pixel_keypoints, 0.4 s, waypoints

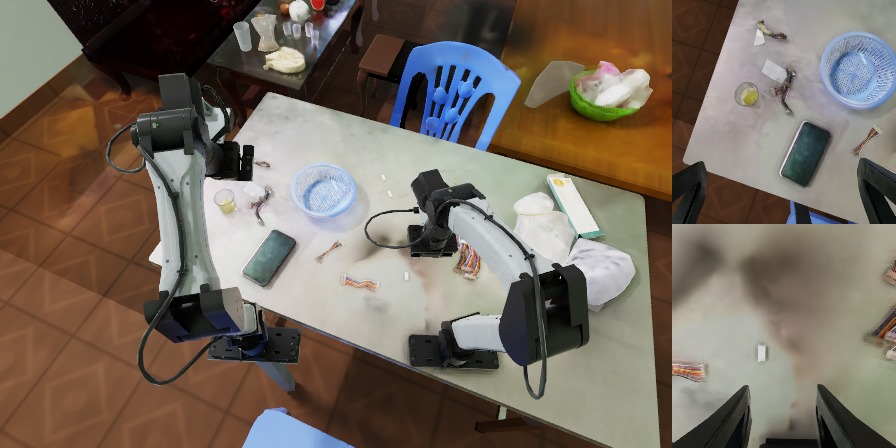R 210 69 867, 0 45 90, 100 -1 1, 44. L -224 -112 724, 0 3 100, 100 5 0, 98. Camera 884, 0 -51 -86

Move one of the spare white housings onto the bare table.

R581539587561571572583573570
